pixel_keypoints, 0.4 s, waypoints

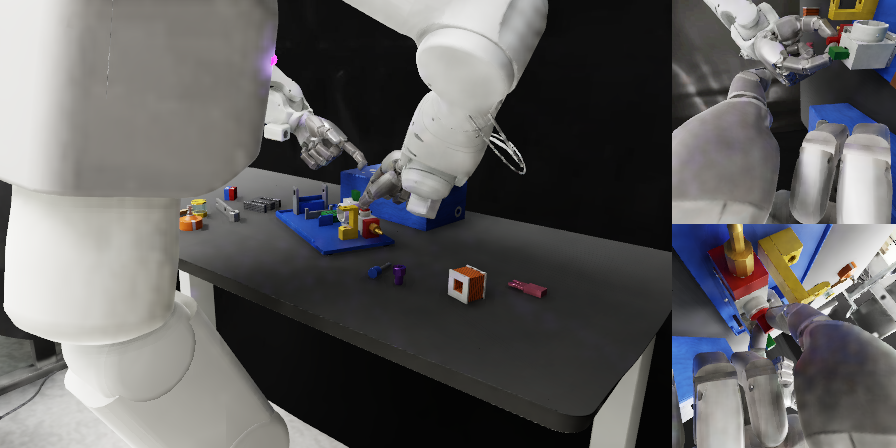R 51 -37 1057, -59 65 48, -36 32 -88, 8, tips -36 -91 190, -35 -106 191, -19 -80 97, 0 -82 92, 20 -87 81. L 15 -140 1148, 26 51 -82, 59 59 55, 69, tips -52 62 200, -51 143 200, -17 78 100, 1 80 93, 21 82 84. Camera 347, 0 -95 -30

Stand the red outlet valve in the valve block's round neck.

R568406501530468506523477496t500500500i500500500m500500500 L493365500521420501494374499t500501500i501498500
